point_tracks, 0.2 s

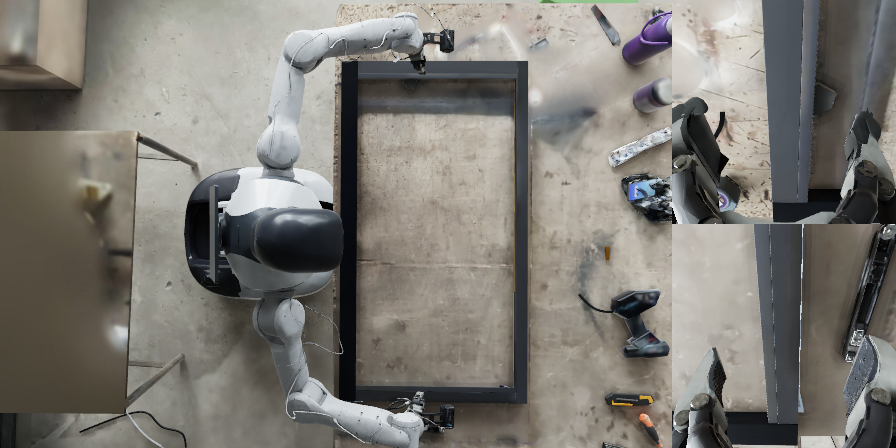R 282 612 1800, 34 1 94, 0 100 -1, 95. L 292 -562 1825, 37 1 93, 0 100 -1, 95. Camera 1964, -2 -1 -100
0: (413.3, 419.8, 1.687)
1: (420.9, 390.6, 1.800)
2: (420.8, 425.2, 1.799)
10: (414.2, 46.4, 1.714)
11: (422.6, 74.6, 1.825)
12: (422.7, 40.6, 1.826)

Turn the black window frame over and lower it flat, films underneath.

done
